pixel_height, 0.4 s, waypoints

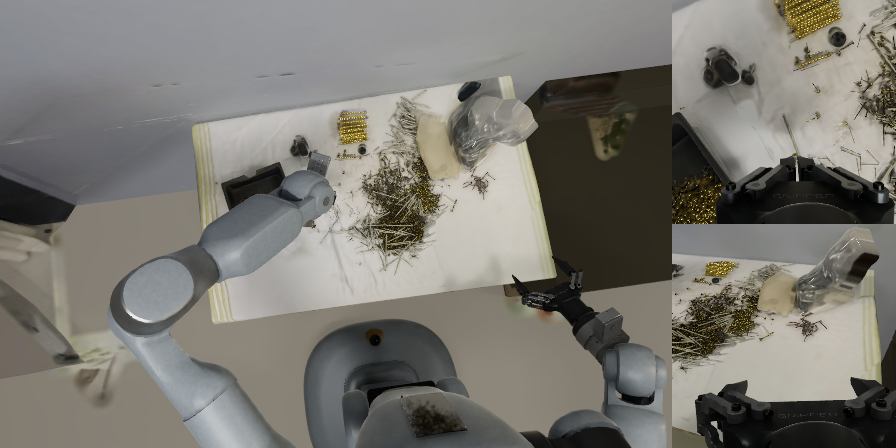R 453 1081 78, -32 62 71, 91 1 41, 102. L -39 1159 265, 7 97 24, 95 1 -30, 4. Camera 1230, 0 99 16, 100 0 0

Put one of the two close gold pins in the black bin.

L284196082497534501496
